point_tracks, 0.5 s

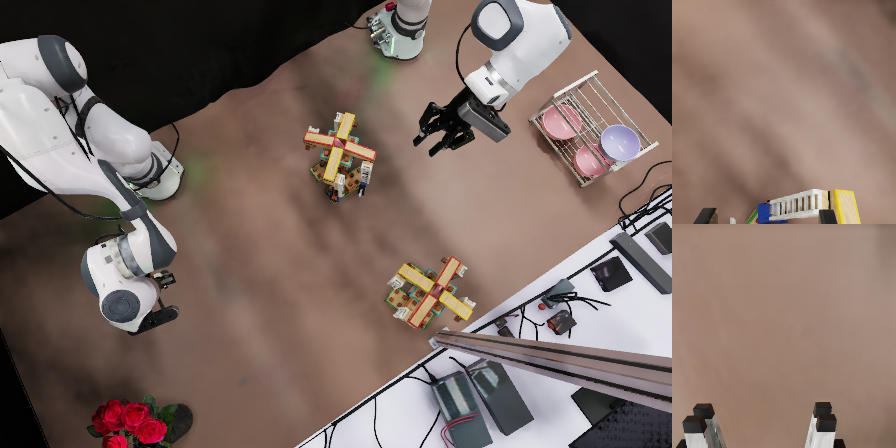R -521 171 1098, -28 2 96, -90 35 -27, 60. L 213 -185 918, -58 52 63, -82 -38 -43, 48. Camera 1329, 0 -23 -97
0: (145.1, 289.7, 0.983)
1: (167.7, 278.2, 1.109)
2: (138.9, 289.3, 1.087)
10: (464.8, 110.9, 0.842)
11: (414.8, 139.6, 0.903)
12: (435.4, 153.0, 0.933)

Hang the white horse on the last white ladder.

0: (157.0, 267.5, 0.945)
1: (166.6, 262.0, 1.064)
2: (153.5, 271.4, 1.050)
10: (458.3, 122.8, 0.822)
11: (404.2, 143.5, 0.881)
12: (422.9, 162.8, 0.907)
